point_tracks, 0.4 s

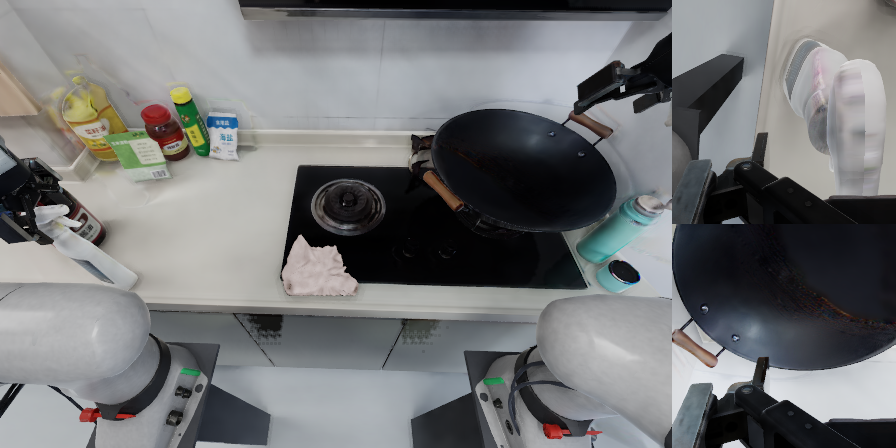R 432 -185 495, 6 12 99, -100 1 5, 88. L -528 -1 585, 1 59 81, -15 -80 58, 88. Camera 687, -1 -59 -81
0: (684.3, 61.2, 0.376)
1: (639.9, 108.1, 0.492)
2: (569.8, 110.3, 0.498)
10: (1.9, 179.2, 0.487)
11: (68.2, 202.2, 0.616)
12: (47.0, 247.6, 0.553)

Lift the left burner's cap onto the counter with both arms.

0: (600.7, 76.6, 0.408)
1: (571.1, 120.7, 0.525)
2: (515.7, 124.9, 0.527)
10: (-29.9, 142.7, 0.438)
11: (48.2, 176.7, 0.566)
12: (23.3, 223.0, 0.503)
